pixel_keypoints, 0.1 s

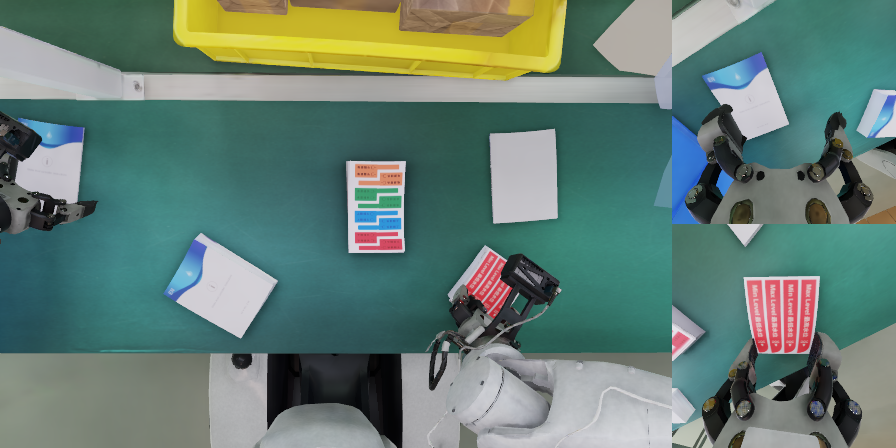R 219 121 856, 15 -35 92, 82 57 8, 73. L -398 -56 809, 27 -36 89, 88 47 -8, 114. Camera 876, 0 13 -99

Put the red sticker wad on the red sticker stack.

R652686500626600501663639499 L149466505251455510171404507
